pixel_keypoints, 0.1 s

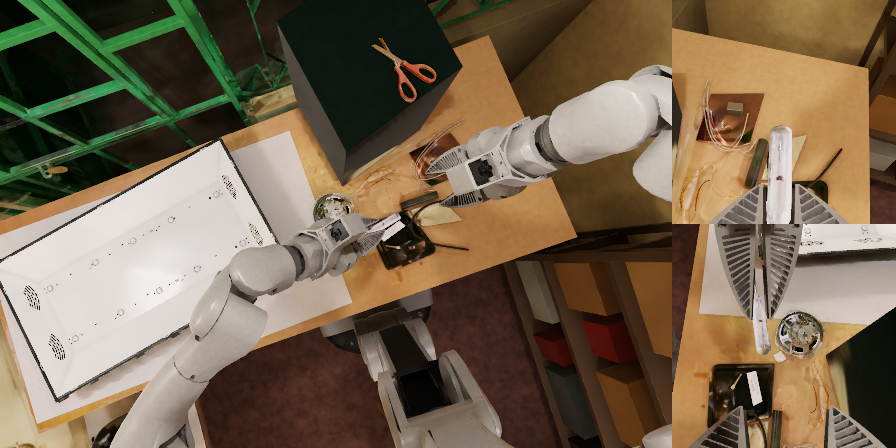R 186 -68 710, -32 13 94, -39 -92 0, 51. L 81 10 819, 62 -21 75, 50 84 -19, 16. Camera 1167, 0 -9 -100

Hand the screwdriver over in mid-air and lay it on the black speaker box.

R649417500611469500597418500 L518489445560482447556469443
